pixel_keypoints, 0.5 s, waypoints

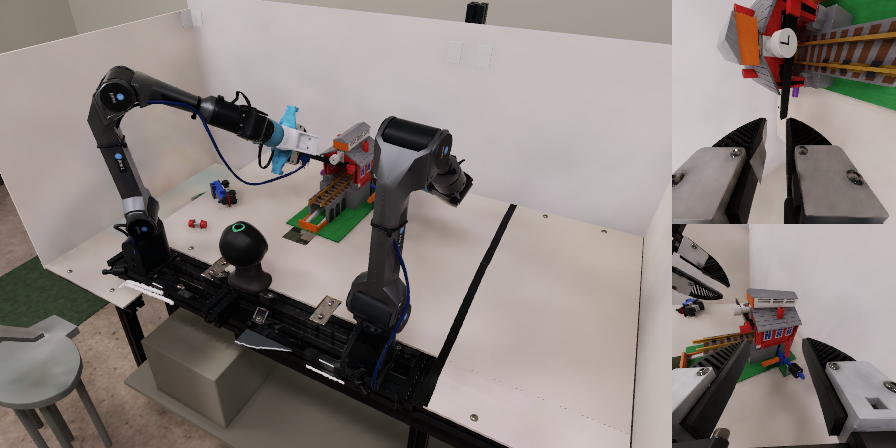R 132 -144 1130, -41 -30 86, 85 -47 24, 70. L -88 -194 1209, 37 5 93, -24 97 4, 23. Camera 840, 0 -82 -57

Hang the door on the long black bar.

R583426500538424499571397501 L425346535445380532439354541
